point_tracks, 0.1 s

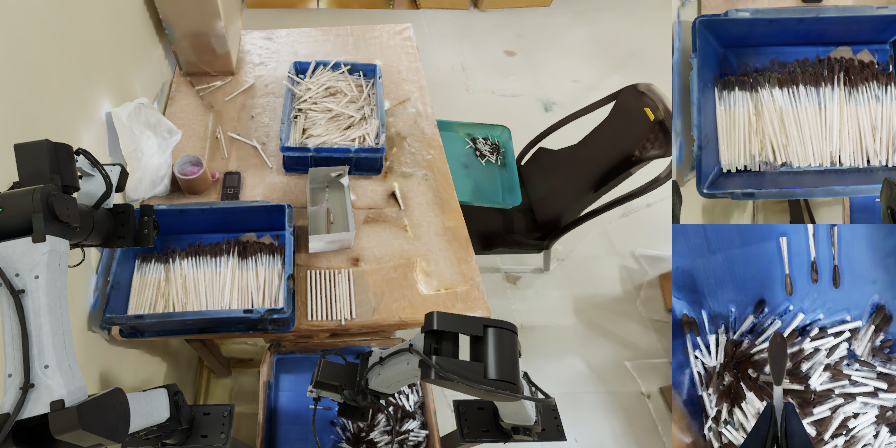R 30 405 929, -15 56 81, 19 -79 58, 5. L -362 10 702, -1 8 100, 100 -3 2, 98. Camera 950, 1 -55 -84
0: (359.9, 390.0, 0.832)
1: (348.4, 408.0, 0.922)
2: (350.2, 396.5, 0.937)
10: (83.1, 224.1, 0.582)
11: (159.8, 228.4, 0.703)
12: (90.6, 230.8, 0.701)

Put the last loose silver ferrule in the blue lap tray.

0: (345.7, 400.2, 0.886)
1: (332.3, 413.1, 0.978)
2: (333.4, 403.9, 0.990)
10: (83.2, 224.1, 0.582)
11: (159.9, 228.4, 0.703)
12: (90.6, 230.8, 0.701)
